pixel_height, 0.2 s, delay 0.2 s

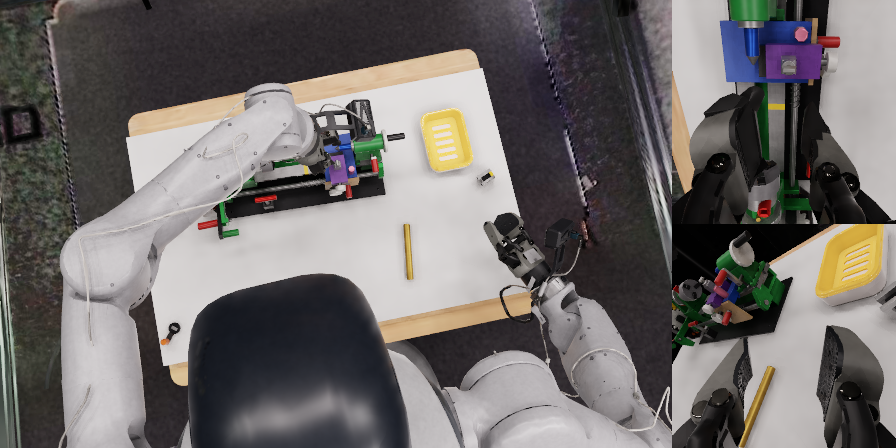R 313 1238 187, -58 11 81, 67 64 39, 45. L -14 1162 303, 32 95 6, 19 -1 -98, 22. Camera 1361, 0 99 15, 100 0 0

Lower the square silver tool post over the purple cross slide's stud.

R503216115506493466501 L325150228500496494499
